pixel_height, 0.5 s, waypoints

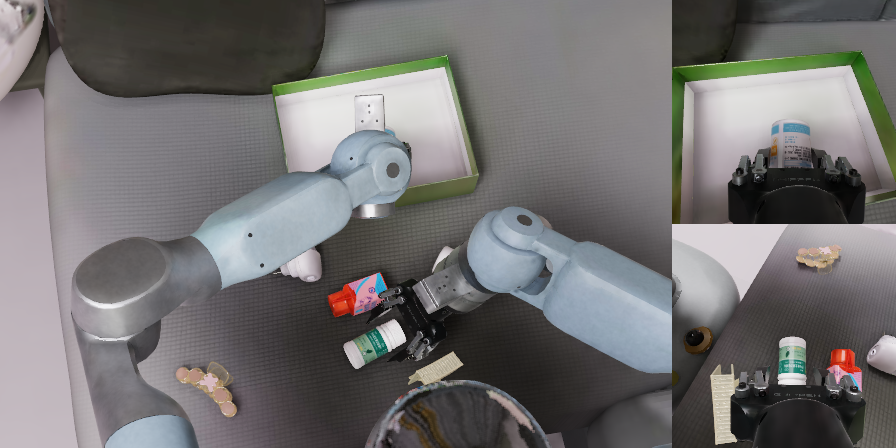R 63 1434 413, -48 87 -13, -48 -14 87, 58. L 63 1420 698, 7 87 49, 100 -8 0, 51. Camera 1477, 0 92 38, 100 0 0

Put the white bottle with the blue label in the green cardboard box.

R376344034500499500499 L378158045500499499491
